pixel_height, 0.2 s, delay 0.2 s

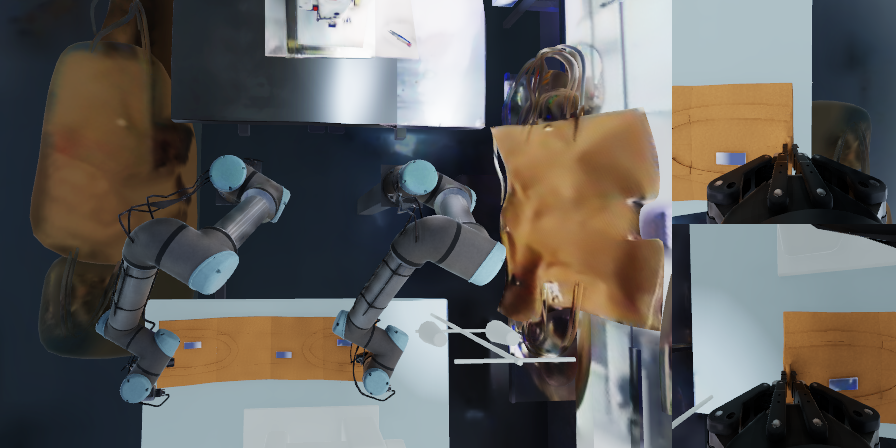R 262 1445 -394, 16 99 0, -99 16 2, 9. L -495 1444 -390, -15 99 1, -99 -15 1, 9. Camera 1548, 8 100 5, 100 -8 0

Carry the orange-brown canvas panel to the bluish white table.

R374351073500500500491 L161354071500500500491
